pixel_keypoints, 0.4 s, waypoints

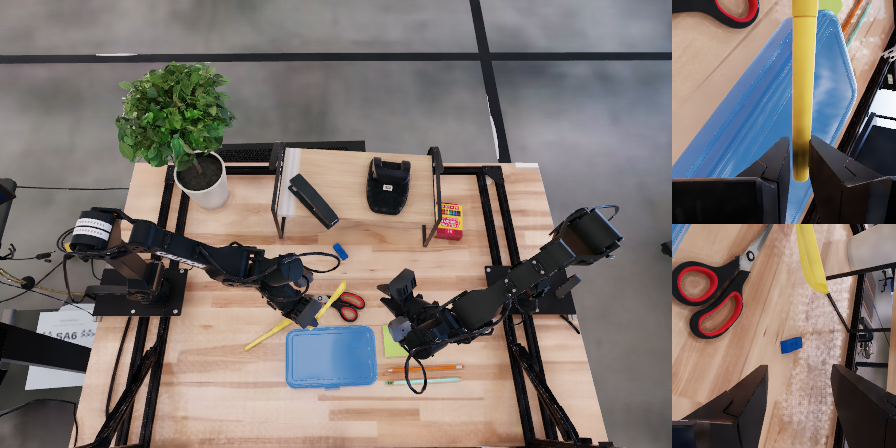R 110 164 943, -67 -24 70, -25 -82 -52, 32. L -55 228 938, 60 67 42, 52 7 -85, 8. Camera 1051, 1 -42 -91

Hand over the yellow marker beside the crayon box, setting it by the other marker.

R606604502568595509568563526 L423609489452654522448647512
